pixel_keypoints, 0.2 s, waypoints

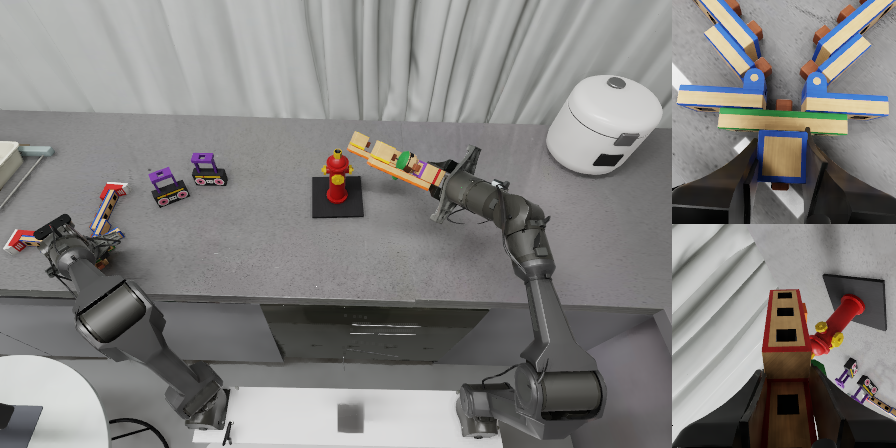R 201 -102 803, -43 -40 81, -41 88 23, 31. L -589 79 942, -34 17 93, 75 -54 37, 31. Camera 870, 0 -55 -83

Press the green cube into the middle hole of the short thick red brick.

R639456485600418490595431482 L238529469257535467249542479
